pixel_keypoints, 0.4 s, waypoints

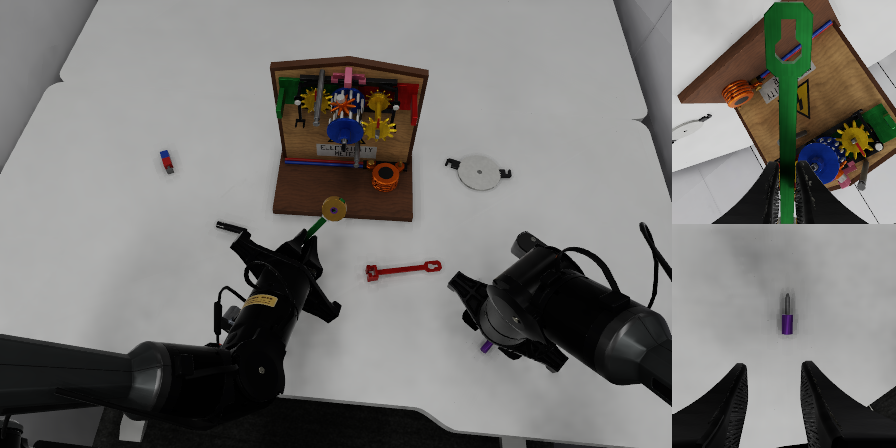R 201 133 608, 13 36 92, 71 61 -34, 27. L -41 24 603, 21 -54 81, -75 -63 -22, 7. Camera 702, 0 -50 -87

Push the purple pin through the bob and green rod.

R665663657637670626661701631 L437625500461521501474535498
